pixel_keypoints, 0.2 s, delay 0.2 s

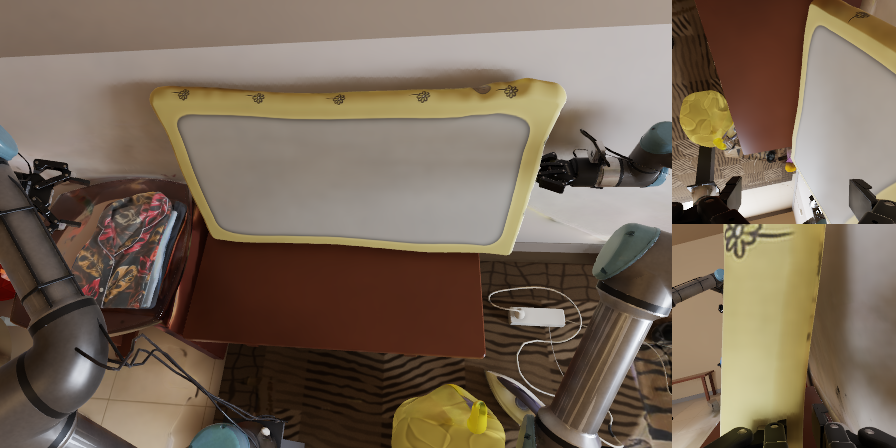R 491 -134 1143, -99 -2 16, 12 -74 66, 24. L -525 -41 921, 82 19 53, 6 -96 26, 87. Camera 1687, -13 -47 -87

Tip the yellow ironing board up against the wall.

R735421504686425511685417497 L183451500257433501247509499
